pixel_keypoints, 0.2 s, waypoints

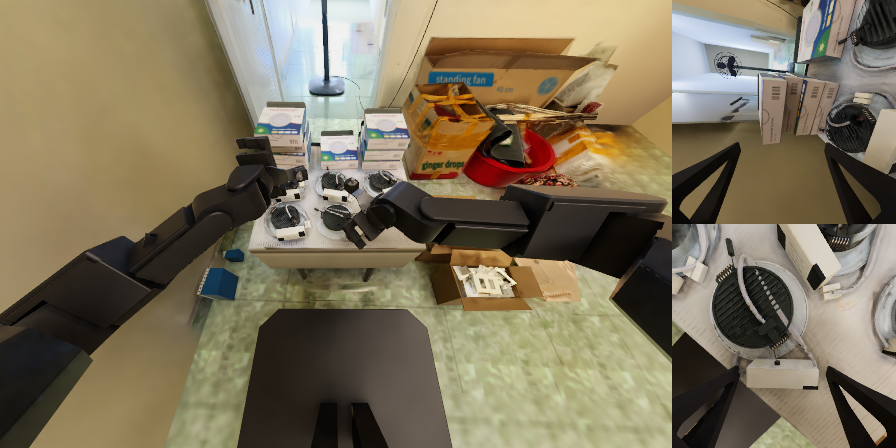R 72 5 503, -24 26 94, 72 -59 35, 99. L -163 -163 473, 3 -69 72, 10 72 69, 98. Base. Camera 463, 0 -51 -86

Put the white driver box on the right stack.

R548484507511525506541486505 L417443487442438497425366491 B500500500
